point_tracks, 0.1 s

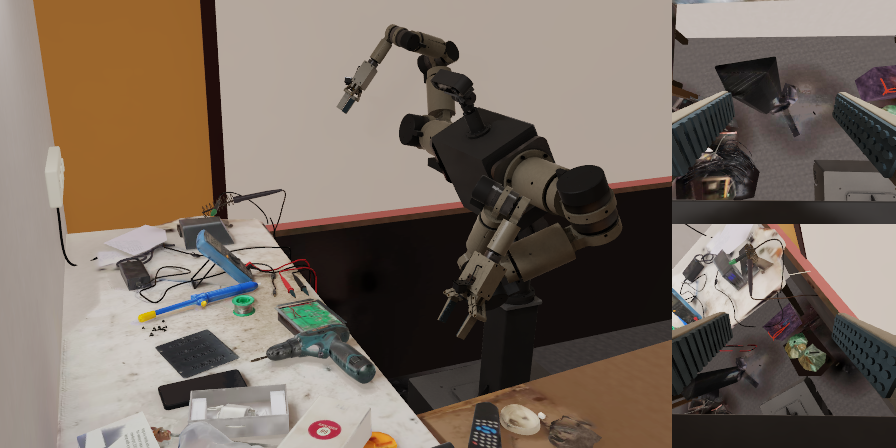R 18 -388 2280, -56 82 13, 21 -1 98, 76. L 258 238 1501, -48 87 10, -35 -29 89, 76. Camera 788, 0 -94 -34
0: (361.1, 81.2, 2.265)
1: (338.4, 108.6, 2.233)
2: (344.0, 112.9, 2.327)
10: (477.1, 283.7, 1.489)
11: (440.1, 320.6, 1.544)
12: (461.2, 339.0, 1.458)

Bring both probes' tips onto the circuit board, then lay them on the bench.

0: (350.6, 79.1, 2.247)
1: (326.6, 106.1, 2.217)
2: (331.4, 109.5, 2.311)
